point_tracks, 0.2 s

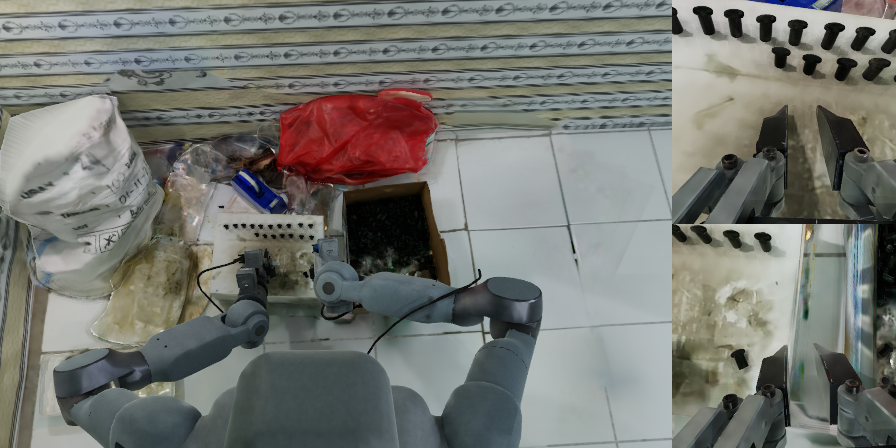R -28 111 1440, -9 -4 99, 99 -12 9, 18. L -200 74 1493, 0 -50 87, 100 -8 -4, 19. Camera 1552, 0 -33 -94
0: (328.9, 272.3, 1.321)
1: (318.1, 267.1, 1.439)
2: (332.3, 265.3, 1.442)
10: (257.1, 276.8, 1.389)
11: (269.5, 250.6, 1.492)
12: (255.4, 251.7, 1.494)

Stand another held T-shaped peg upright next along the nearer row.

0: (338.2, 265.4, 1.319)
1: (329.0, 260.0, 1.438)
2: (343.4, 260.5, 1.439)
10: (264.3, 271.2, 1.372)
11: (276.4, 250.2, 1.483)
12: (262.7, 252.2, 1.485)
